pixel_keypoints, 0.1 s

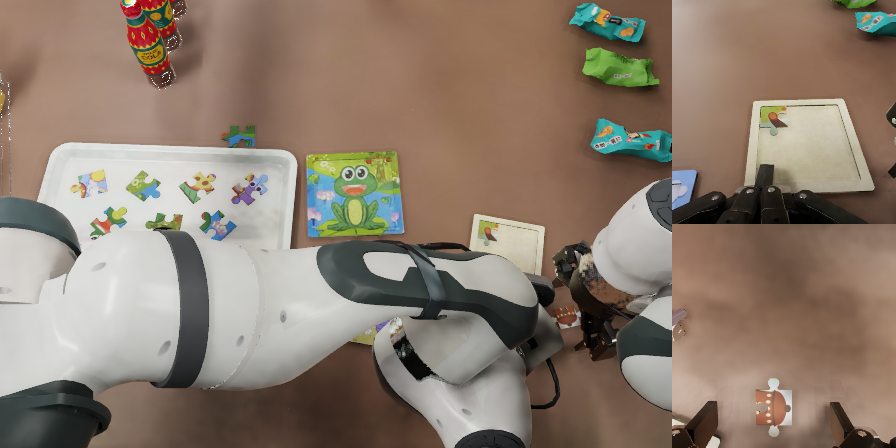R 334 132 871, 2 42 91, 21 88 -42, 88. L 213 75 890, 19 -41 89, 97 21 -12, 0. Camera 861, -1 -42 -91

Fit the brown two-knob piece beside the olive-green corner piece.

R762596500722604491740670510 L642647504648583504632577504
